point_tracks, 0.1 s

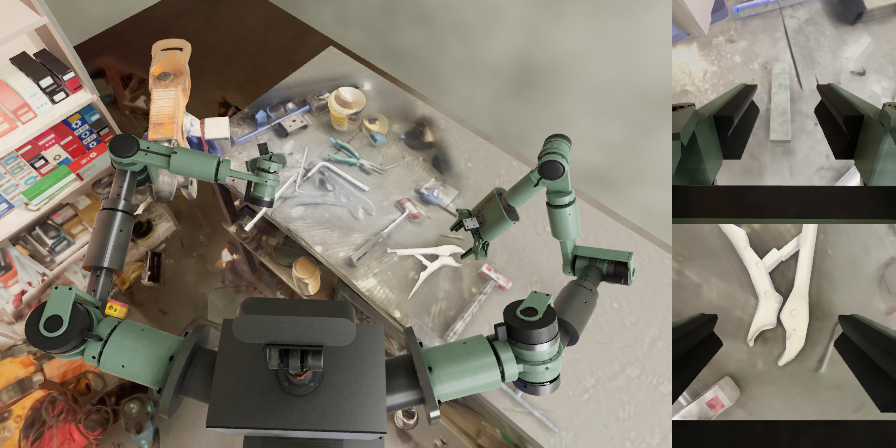R 330 53 1115, -35 51 78, -20 -86 47, 73. L -214 -188 1259, -19 -17 97, 96 -24 15, 41. Camera 1072, 2 -49 -87
0: (486.9, 220.6, 1.021)
1: (464.5, 259.3, 1.093)
2: (452.8, 228.8, 1.137)
10: (266.9, 163.1, 1.143)
11: (275.5, 159.9, 1.264)
12: (255.8, 164.3, 1.255)

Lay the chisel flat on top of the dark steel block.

0: (487.0, 220.7, 1.021)
1: (464.7, 259.6, 1.092)
2: (452.8, 228.5, 1.137)
10: (266.6, 165.9, 1.166)
11: (274.6, 162.6, 1.286)
12: (256.3, 166.8, 1.278)
